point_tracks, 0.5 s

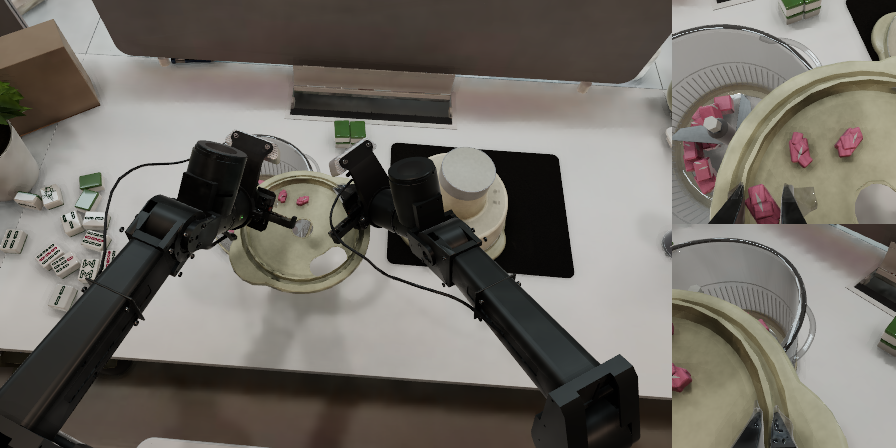R 10 -54 816, -62 -30 73, 71 -61 35, 6. L -120 -42 771, 24 -19 95, 92 35 -17, 16. Camera 901, 1 -45 -90
0: (393.2, 212.0, 0.729)
1: (336.6, 196.0, 0.811)
2: (347.7, 186.7, 0.820)
10: (223.8, 210.1, 0.657)
11: (269.6, 201.3, 0.768)
12: (248.6, 193.5, 0.774)

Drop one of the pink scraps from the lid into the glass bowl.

0: (393.0, 211.9, 0.729)
1: (337.8, 194.9, 0.813)
2: (346.4, 187.8, 0.820)
10: (191.6, 193.9, 0.680)
11: (237.4, 186.1, 0.792)
12: (224.7, 181.2, 0.796)
